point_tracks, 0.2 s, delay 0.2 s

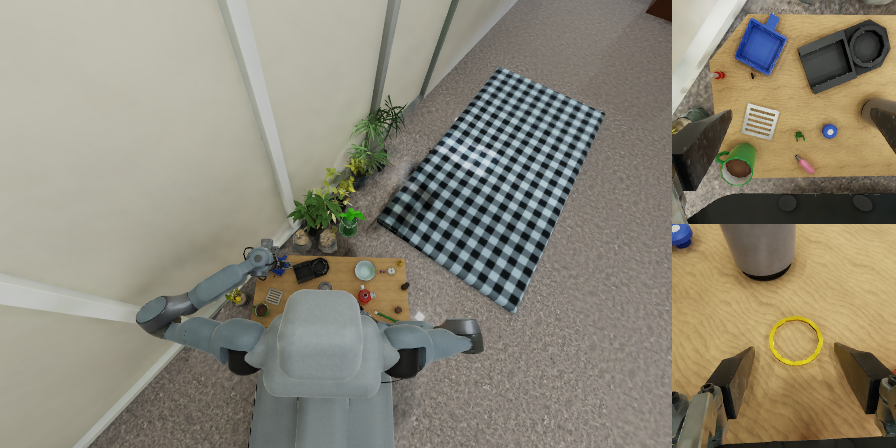R 47 429 1429, -50 -17 85, 72 -63 30, 65. L -263 198 1257, 3 24 97, 100 0 -3, 101. Camera 1557, 2 -42 -91
0: (358.0, 316.0, 1.327)
1: (339.2, 311.5, 1.416)
2: (350.7, 299.9, 1.442)
10: (272.5, 264.4, 1.141)
11: (292.2, 266.8, 1.256)
12: (266.1, 266.9, 1.259)

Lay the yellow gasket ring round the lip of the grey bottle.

0: (356.6, 314.5, 1.339)
1: (338.1, 310.0, 1.428)
2: (349.5, 298.6, 1.453)
